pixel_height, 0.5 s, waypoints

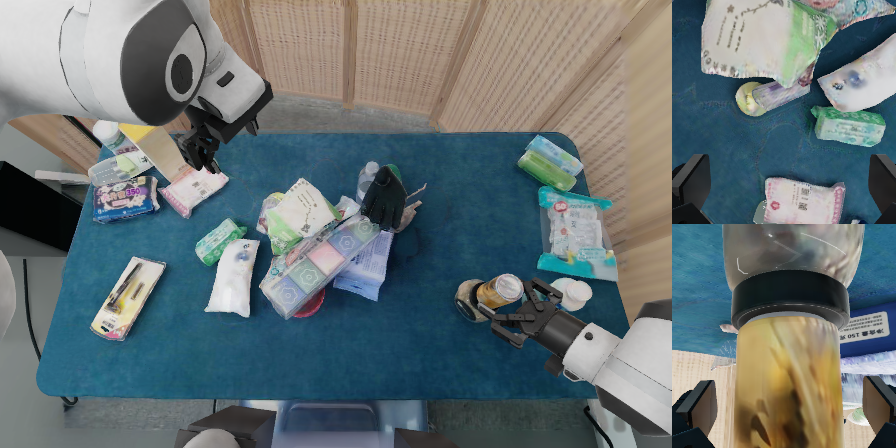R 325 707 123, -58 50 65, -74 1 -67, 78. L -172 480 321, 0 100 0, -59 -1 -81, 85. Camera 848, -1 93 36, 100 1 0

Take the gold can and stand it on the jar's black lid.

R527307192499500500501 L234149368500500500500
